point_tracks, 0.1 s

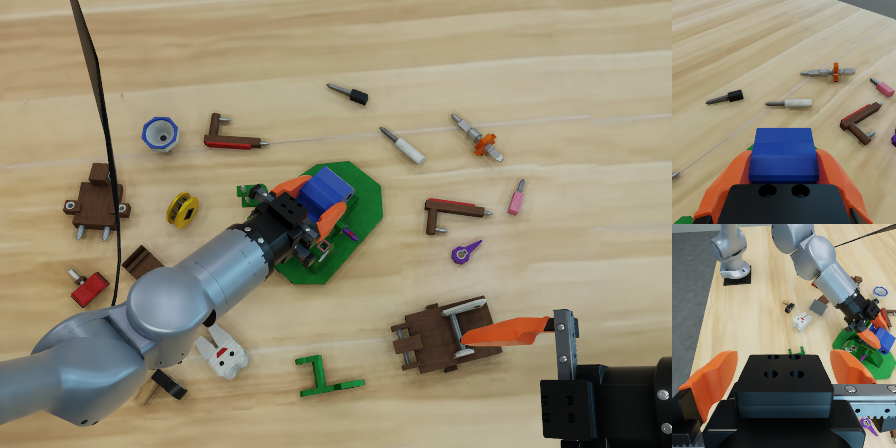R 102 133 427, -74 18 64, 5 -95 32, 91. L -16 -33 687, 56 -48 67, 76 62 -19, 44. Camera 756, 0 -30 -95
0: (661.5, 413.6, 0.349)
1: (480.7, 492.8, 0.409)
2: (476.3, 331.6, 0.444)
10: (253.7, 248.5, 0.607)
11: (342.8, 212.6, 0.681)
12: (301.2, 178.8, 0.693)

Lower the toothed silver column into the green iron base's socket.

10: (253.6, 250.0, 0.612)
11: (337.4, 210.8, 0.688)
12: (305.0, 184.4, 0.697)
